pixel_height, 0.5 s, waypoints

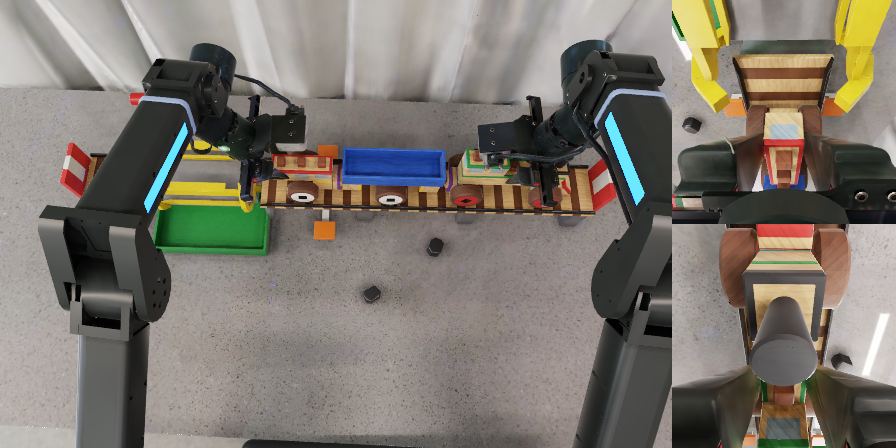R 272 714 337, -24 97 1, -2 0 -100, 31. L -93 716 348, 52 85 -2, 4 0 100, 31. Camera 845, -1 94 33, 100 1 0

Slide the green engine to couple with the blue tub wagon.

R519172133501499502469 L281166130500499500469
